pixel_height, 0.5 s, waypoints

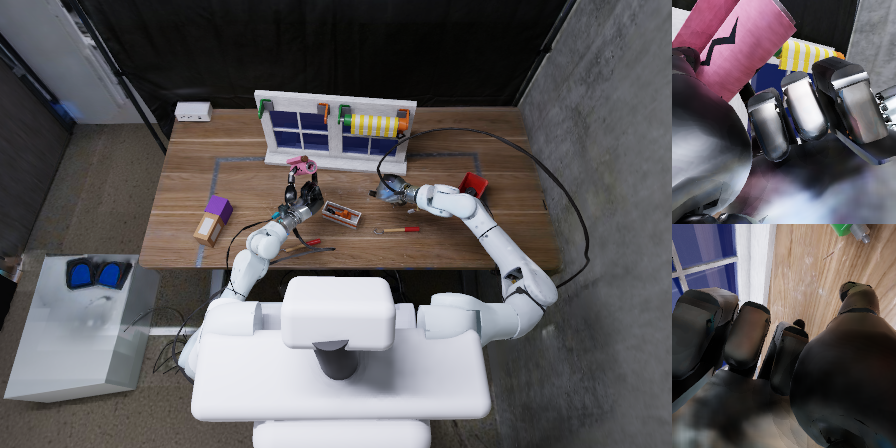R 154 1191 720, 8 90 44, 84 18 -52, 50, tips -27 -132 246, -26 -194 247, -5 -142 145, 20 -138 143, 37 -147 131. L -121 1059 748, 0 -51 86, 91 35 21, 40, tips -45 142 232, -45 194 230, -20 155 132, 0 156 130, 15 166 116. Camera 1308, -1 89 46, 100 2 0

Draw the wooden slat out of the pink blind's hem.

R364195196471502565489t502496499i501504499 L317171242497513504475t500500500i500500500
